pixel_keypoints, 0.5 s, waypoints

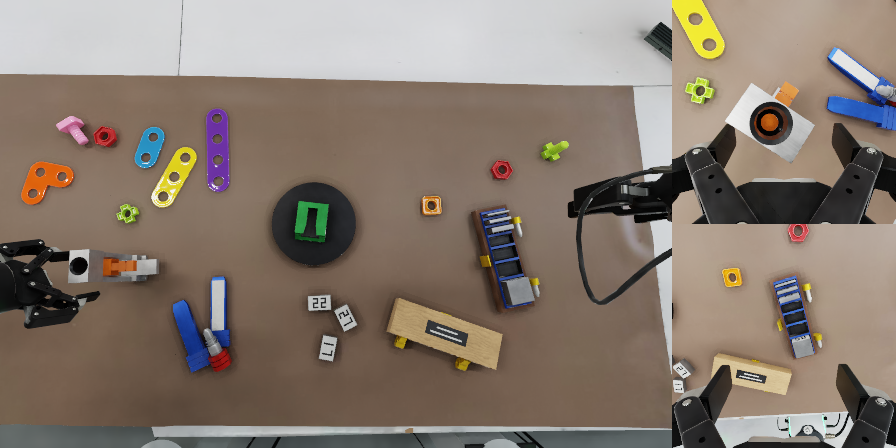R 358 -14 448, -3 16 99, 100 9 1, 88. L -441 91 591, 38 -1 92, 60 76 -24, 87. Camera 765, 2 -16 -99

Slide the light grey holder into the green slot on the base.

L170567579260610541262519529
